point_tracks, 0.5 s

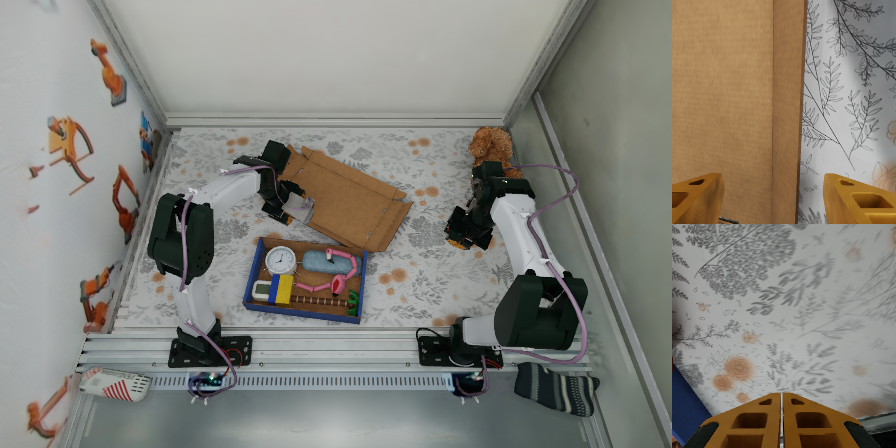R 293 43 906, -16 42 89, 85 51 -9, 0. L -118 -39 1032, 33 35 88, -48 86 -16, 51. Camera 946, 0 -50 -87
0: (479.0, 220.7, 0.798)
1: (450.9, 239.3, 0.907)
2: (458.1, 243.5, 0.905)
10: (273.6, 192.0, 0.926)
11: (287.7, 220.8, 1.026)
12: (300.1, 199.3, 1.037)

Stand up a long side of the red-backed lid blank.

10: (276.7, 196.7, 0.957)
11: (291.7, 224.5, 1.055)
12: (303.7, 203.8, 1.065)
